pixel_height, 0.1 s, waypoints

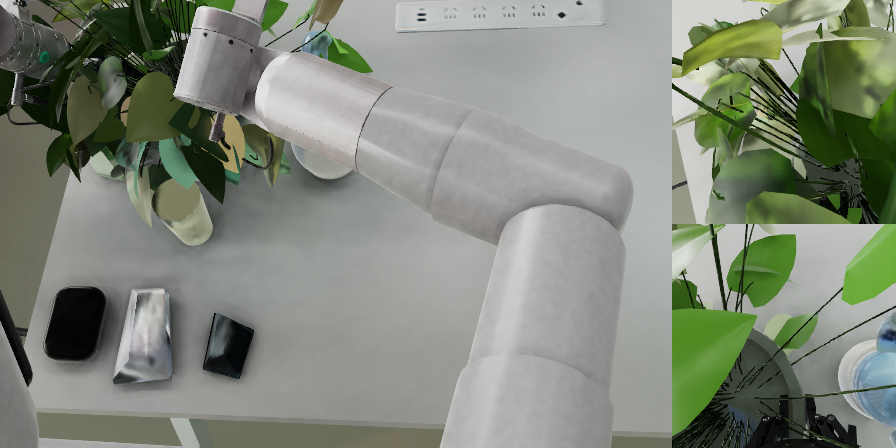R -203 725 561, -13 86 50, 93 27 -23, 15. L -354 723 605, 29 88 38, 94 -18 -29, 14. Camera 857, -11 88 47, 99 13 0

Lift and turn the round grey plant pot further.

R252090130500478501485 L124094134500476501486
